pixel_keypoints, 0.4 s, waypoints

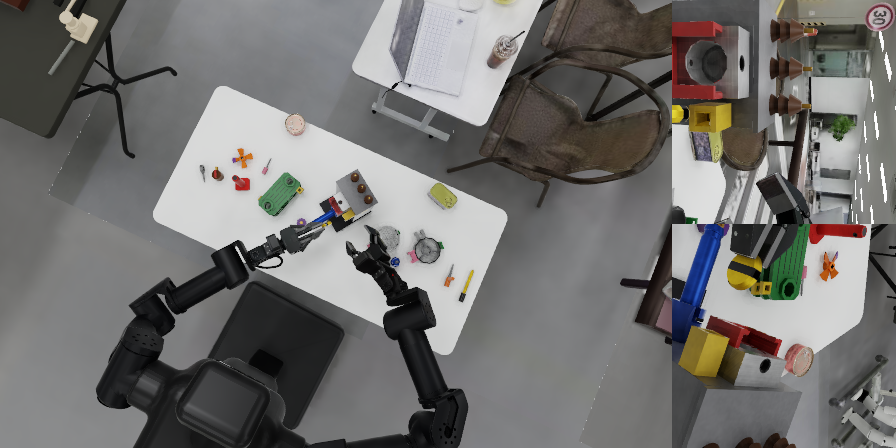R 68 36 1156, -42 -68 60, 72 -66 -23, 68. L -51 12 1194, 90 -41 11, 42 90 -12, 10. Camera 1383, 0 -10 -100

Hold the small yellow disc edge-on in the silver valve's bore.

R542556501511528501534497500 L452517509487494504484485503
